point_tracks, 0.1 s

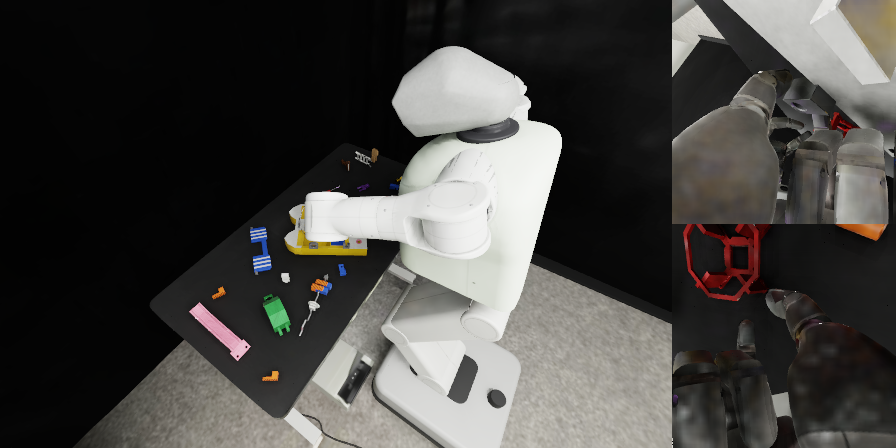R 279 -80 1285, -66 27 70, 37 -70 62, 24, tips -44 -80 196, -43 -112 197, -24 -79 96, -4 -83 91, 16 -88 80. L 138 4 1199, 50 60 63, 4 -74 67, 32, tips -45 74 198, -44 114 197, -25 76 100, -5 79 94, 14 83 85. Camera 935, 0 -67 -74
0: (425.8, 195.8, 1.201)
1: (400.2, 208.8, 1.271)
2: (402.6, 202.0, 1.298)
3: (-0.044, -0.080, 0.196)
4: (-0.043, -0.112, 0.197)
5: (-0.024, -0.079, 0.096)
6: (-0.004, -0.083, 0.091)
7: (0.016, -0.088, 0.080)
10: (357.0, 205.9, 1.124)
11: (370.5, 220.2, 1.217)
12: (371.0, 230.0, 1.182)
13: (-0.045, 0.074, 0.198)
14: (-0.044, 0.114, 0.197)
15: (-0.025, 0.076, 0.100)
16: (-0.005, 0.079, 0.094)
17: (0.014, 0.083, 0.085)

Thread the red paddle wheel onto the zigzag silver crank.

0: (425.8, 195.9, 1.201)
1: (400.2, 208.8, 1.272)
2: (402.6, 202.2, 1.298)
3: (-0.044, -0.079, 0.196)
10: (356.9, 205.9, 1.124)
11: (370.5, 220.0, 1.218)
12: (370.9, 230.2, 1.181)
13: (-0.045, 0.074, 0.197)
